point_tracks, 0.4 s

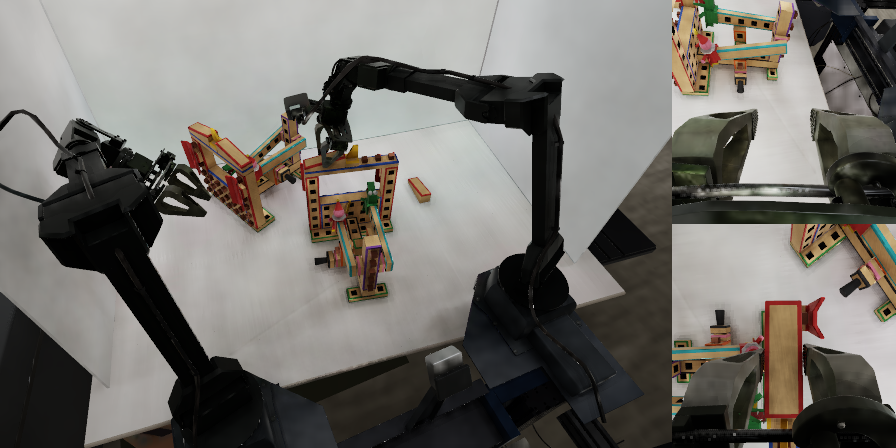R -27 -151 890, -26 66 70, -16 -75 64, 32. L -245 -38 711, 79 47 41, 7 59 -81, 44. Camera 828, -1 -65 -76
0: (338.1, 112.8, 0.805)
1: (325.7, 165.4, 0.873)
2: (322.5, 150.9, 0.906)
10: (136.4, 168.6, 0.662)
11: (198.0, 212.9, 0.685)
12: (205.3, 193.9, 0.736)

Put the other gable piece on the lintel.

0: (338.6, 113.0, 0.805)
1: (326.0, 166.9, 0.870)
2: (322.3, 149.0, 0.910)
10: (136.4, 168.6, 0.662)
11: (198.0, 213.0, 0.685)
12: (205.3, 193.9, 0.737)
